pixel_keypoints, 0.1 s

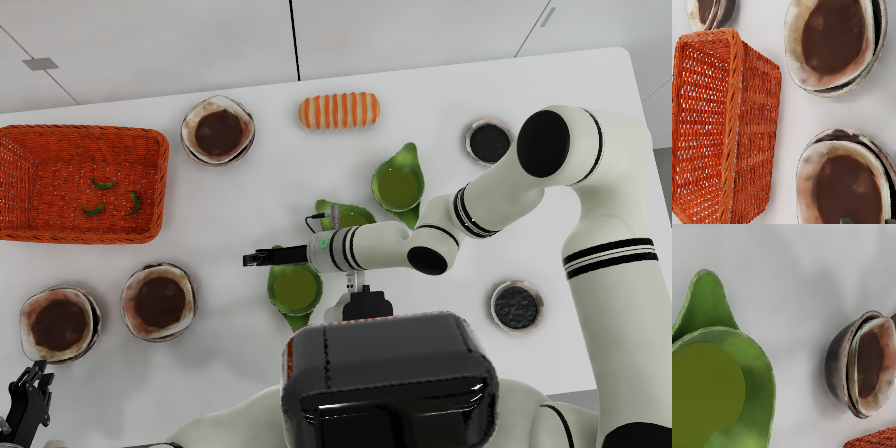R -118 55 914, -73 12 68, -68 -3 -73, 22. L -431 222 891, -8 -57 82, 8 82 57, 22. Camera 1032, 0 -21 -98

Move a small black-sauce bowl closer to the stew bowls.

R522520485475528491452525488 L177833496212741497202713497
